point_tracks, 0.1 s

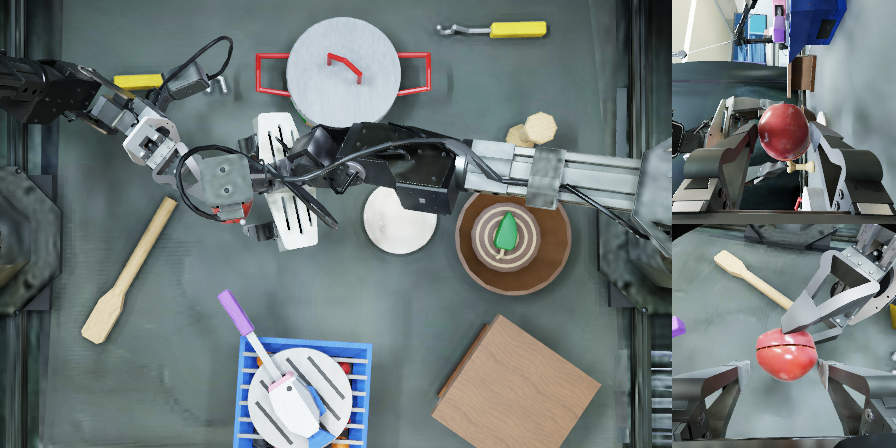R -112 -30 736, -64 17 75, -19 -98 5, 64. L -148 -30 743, 80 60 -2, 0 4 100, 50. Camera 844, 1 -3 -100
0: (302.7, 177.1, 0.646)
1: (250.3, 232.8, 0.734)
2: (237.7, 165.8, 0.739)
10: (138.7, 141.9, 0.746)
11: (221.3, 201.9, 0.778)
12: (209.9, 197.5, 0.708)

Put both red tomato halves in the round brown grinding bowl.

0: (295.6, 180.0, 0.646)
1: (242.4, 235.3, 0.732)
2: (229.9, 168.0, 0.737)
10: (138.8, 141.8, 0.746)
11: (218.4, 200.7, 0.758)
12: (213.4, 198.8, 0.728)
